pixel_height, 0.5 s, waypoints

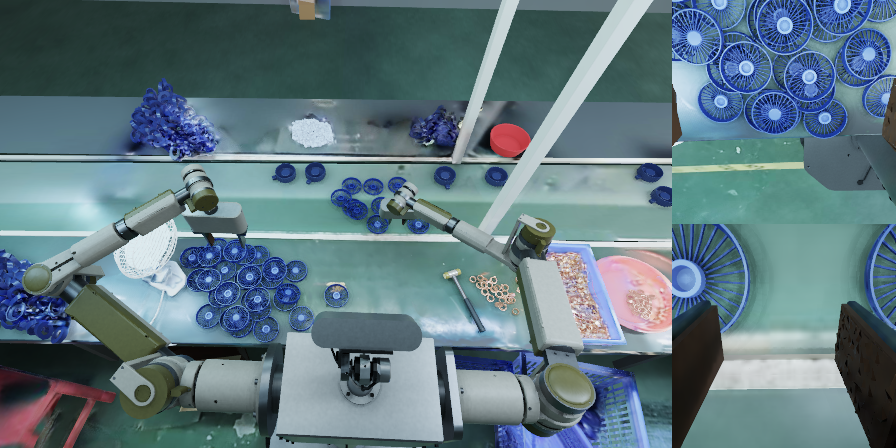R 232 1188 774, 1 97 24, 100 -1 -3, 46. L -315 927 532, 0 100 0, 100 0 -5, 84. Camera 1261, 0 84 54, 100 0 0

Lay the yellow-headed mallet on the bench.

R438250058485480497501 L227242334500500500500
